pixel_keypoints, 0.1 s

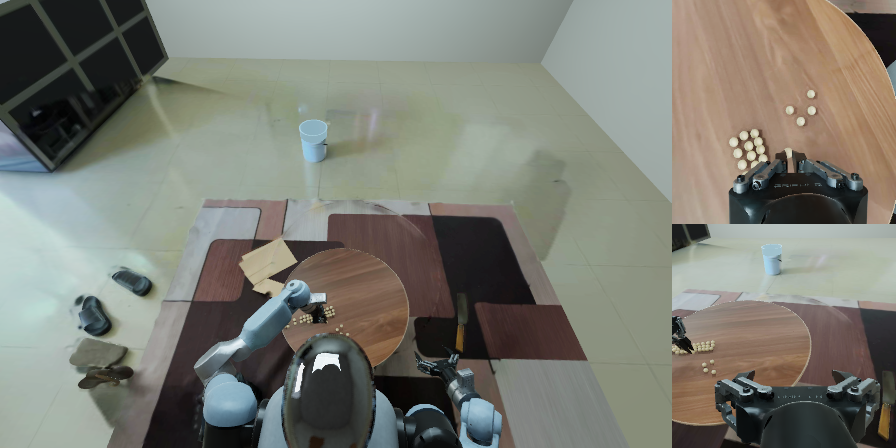R 332 448 1065, -18 -24 95, 98 -13 15, 104. L -46 439 1331, 34 60 72, -3 78 -63, 10. Camera 1356, 1 -62 -78

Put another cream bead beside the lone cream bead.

L484631500494649503494644497
